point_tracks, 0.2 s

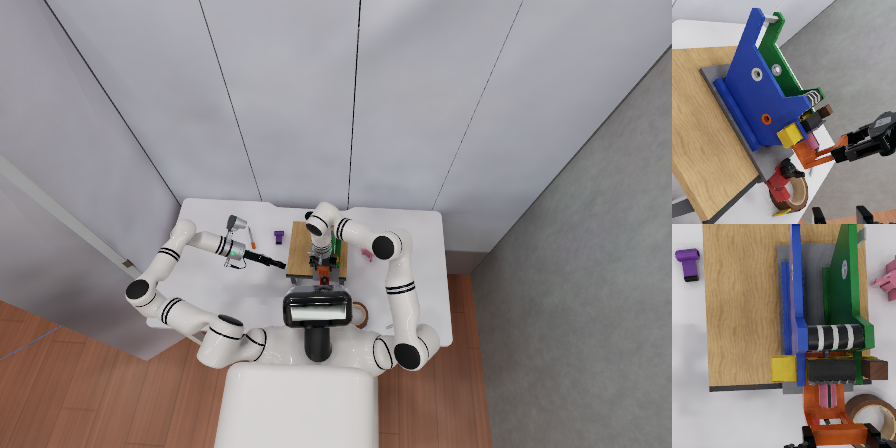R -43 149 1274, -1 48 88, 100 6 -3, 44. L -190 137 1247, 81 33 48, 47 9 -88, 29. Camera 1465, 0 -48 -88
0: (322.6, 252.9, 1.169)
1: (314.3, 266.7, 1.275)
2: (332.7, 267.9, 1.273)
10: (246.5, 254.0, 1.189)
11: (282.1, 265.9, 1.225)
12: (277.1, 263.2, 1.268)

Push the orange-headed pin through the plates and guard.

0: (323.1, 250.7, 1.172)
1: (321.0, 265.1, 1.278)
2: (326.8, 265.5, 1.277)
10: (246.5, 254.0, 1.189)
11: (282.1, 266.0, 1.225)
12: (277.1, 263.2, 1.268)
